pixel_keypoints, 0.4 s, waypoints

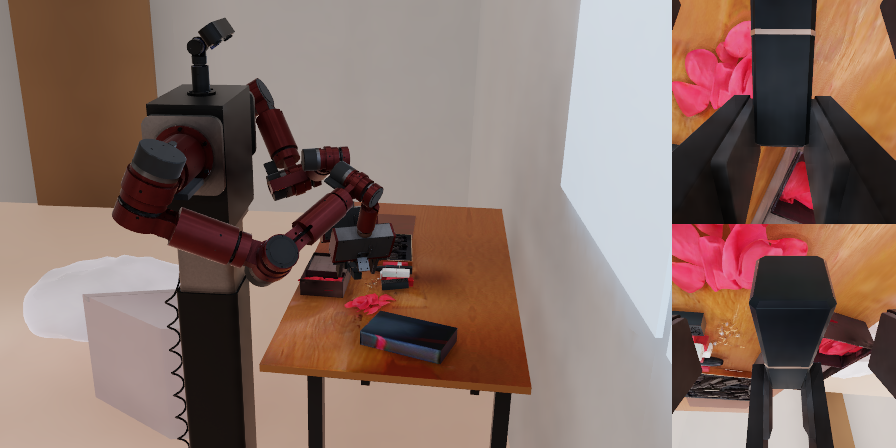R 51 113 1873, -12 65 75, -97 8 -23, 77. L 39 101 1916, 6 99 10, -97 8 -22, 20. Camera 867, 0 -94 -34

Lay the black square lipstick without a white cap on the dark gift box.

R527522500531564497509568502 L512490500509559501520557499
